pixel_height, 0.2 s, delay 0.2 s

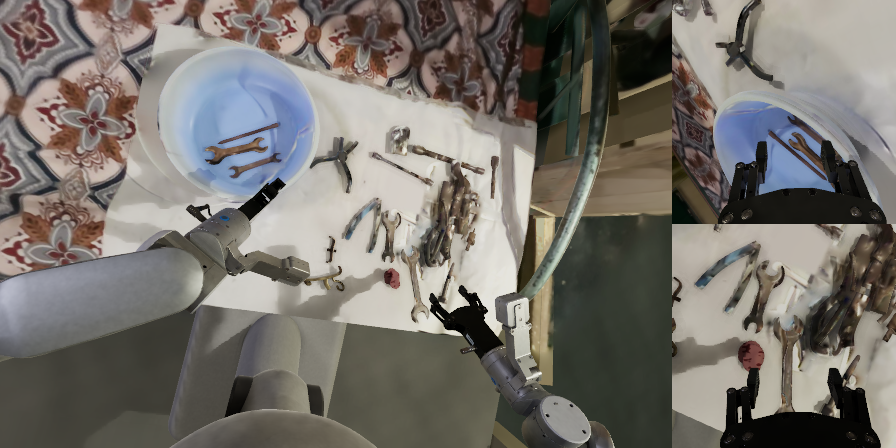R 364 561 -140, -12 80 58, 98 0 20, 64. L -9 570 70, 37 81 45, -57 58 -58, 49. Camera 713, 21 98 2, 98 -21 0

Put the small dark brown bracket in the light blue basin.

R450297151500500500501 L302221145515541518501
